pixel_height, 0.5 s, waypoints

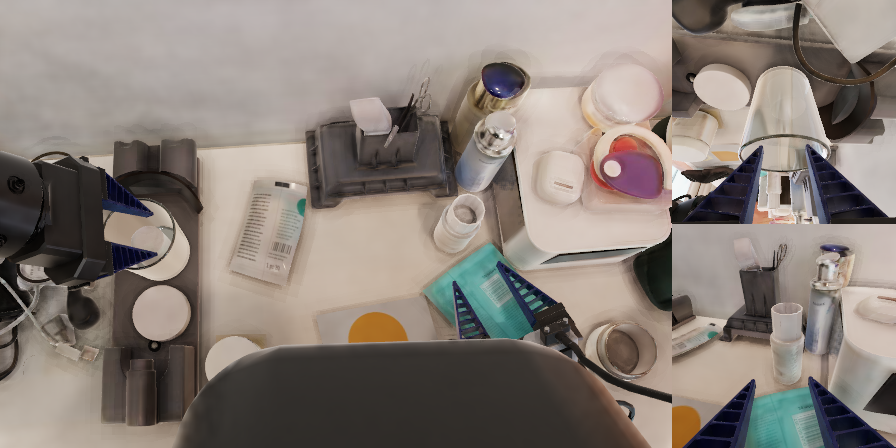R 158 679 130, -39 21 90, 92 1 40, 54. L -204 643 172, 42 91 8, -17 0 99, 44. Camera 741, 0 96 27, 100 0 0

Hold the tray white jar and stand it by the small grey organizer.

R486288069500490499500 L129231118500500501498
